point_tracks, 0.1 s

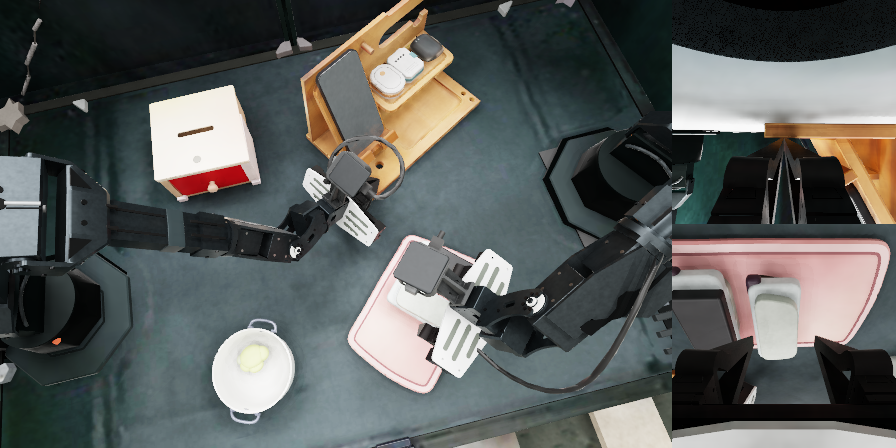R 136 117 570, -30 15 94, -52 80 -29, 54. L 65 -69 697, 66 -48 58, -71 -66 26, 0. Camera 665, -5 -32 -95
0: (491.0, 314.2, 0.456)
1: (446.2, 286.2, 0.580)
2: (422.0, 332.5, 0.559)
10: (326.8, 216.3, 0.628)
11: (370.2, 179.4, 0.700)
12: (378.8, 186.9, 0.695)

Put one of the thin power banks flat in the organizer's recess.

0: (487.6, 314.2, 0.471)
1: (446.3, 285.3, 0.595)
2: (422.2, 331.0, 0.575)
10: (324.1, 219.8, 0.643)
11: (365.5, 184.9, 0.719)
12: (373.9, 192.3, 0.714)
